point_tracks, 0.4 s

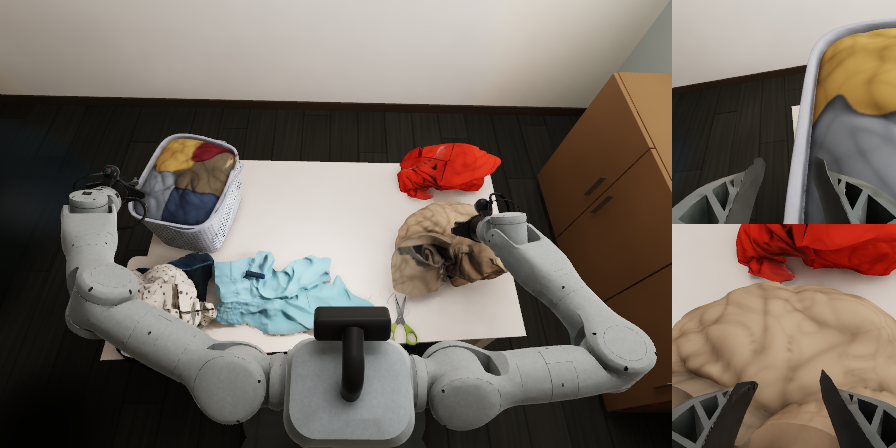R 378 1 1199, -10 -9 99, 99 -10 9, 43. L -607 -131 1196, -9 -41 91, 98 12 16, 33. Camera 1251, 2 -50 -87
0: (482.8, 228.3, 1.080)
1: (453.9, 225.3, 1.197)
2: (474.7, 223.1, 1.202)
10: (112.8, 193.5, 1.087)
11: (138.8, 180.8, 1.200)
12: (119.7, 178.3, 1.192)

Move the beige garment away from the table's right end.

0: (472.3, 227.3, 1.129)
1: (445.5, 224.9, 1.245)
2: (465.6, 222.7, 1.251)
10: (112.7, 193.5, 1.087)
11: (138.9, 180.8, 1.200)
12: (119.7, 178.3, 1.192)
